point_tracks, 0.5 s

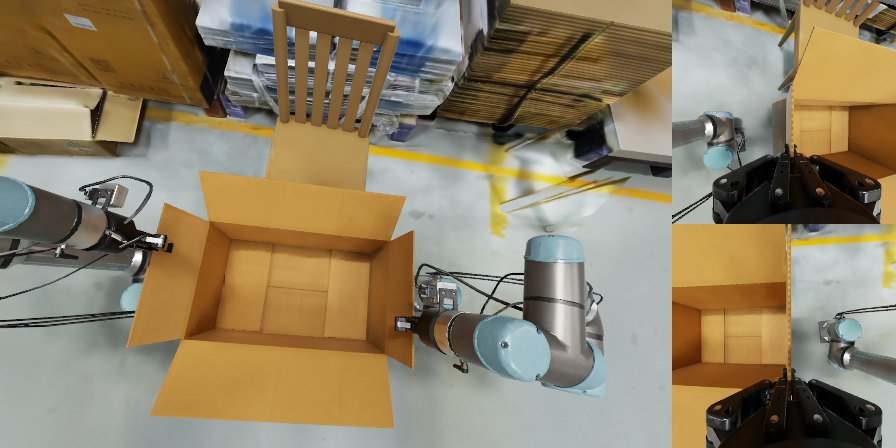R 168 232 637, -20 24 95, 97 14 18, 4. L -395 54 626, 17 28 95, 98 4 -18, 4. Camera 1330, 11 -26 -96
0: (435.2, 328.6, 0.523)
1: (402.2, 321.6, 0.634)
2: (411.8, 322.4, 0.639)
10: (117.6, 235.2, 0.512)
11: (170.4, 247.7, 0.623)
12: (161.4, 247.1, 0.628)

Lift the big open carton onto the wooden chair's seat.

0: (444.4, 318.4, 0.498)
1: (409.5, 312.9, 0.610)
2: (417.6, 313.7, 0.613)
10: (100.2, 216.4, 0.495)
11: (161.2, 233.0, 0.602)
12: (154.3, 232.7, 0.608)
